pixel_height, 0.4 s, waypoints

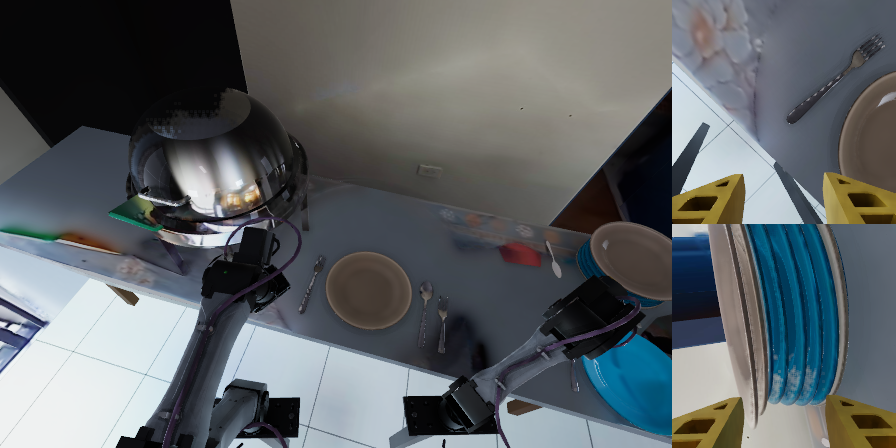R 773 765 412, 82 28 50, -24 96 -14, 36. L -131 660 338, 5 91 40, 79 -29 54, 36. Camera 850, 2 77 63, 100 -3 0

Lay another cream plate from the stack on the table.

R607287097502499498499 L270291190500500500501
